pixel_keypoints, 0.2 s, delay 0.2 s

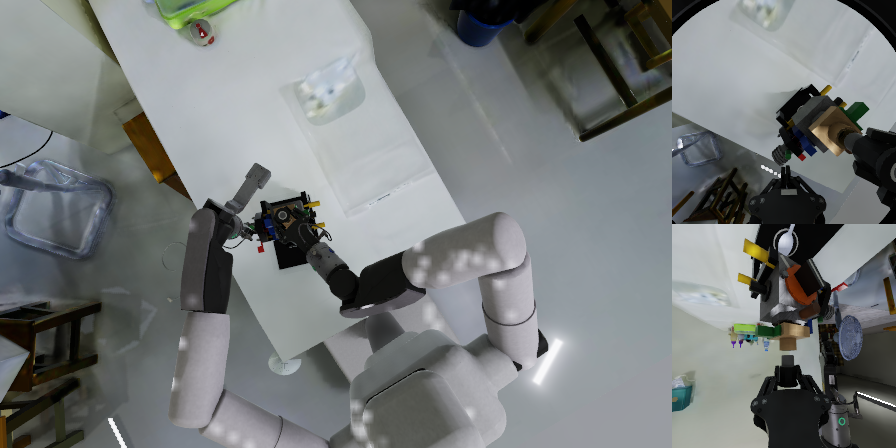R -125 -18 1028, -60 -59 54, -72 70 -3, 29. L -235 11 1104, 1 5 100, 86 51 -4, 0. Camera 1318, -1 -5 -100

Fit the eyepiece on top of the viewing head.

R477535513452485512446494513 L397503500412510500406504500
